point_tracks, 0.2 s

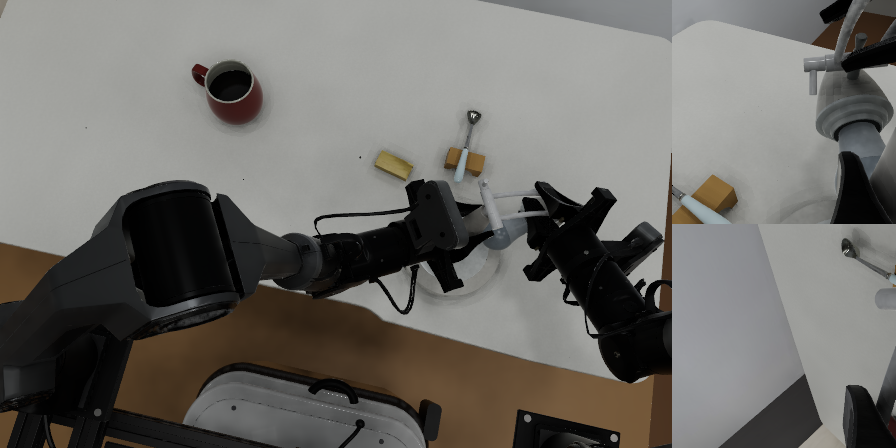R 262 -34 695, -22 -71 67, -36 69 62, 20. L 186 -1 708, 89 -21 40, 31 93 -22, 30. Camera 852, 0 -23 -97
0: (589.2, 269.5, 0.615)
1: (549.1, 186.3, 0.683)
2: (530.5, 209.1, 0.708)
10: (400.7, 243.7, 0.660)
11: (485.3, 241.4, 0.702)
12: (471.3, 205.9, 0.713)

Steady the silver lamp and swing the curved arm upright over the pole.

0: (590.8, 268.9, 0.613)
1: (550.0, 187.0, 0.682)
2: (535.6, 205.1, 0.703)
10: (401.0, 243.4, 0.660)
11: (484.1, 237.4, 0.704)
12: (473.0, 209.3, 0.712)
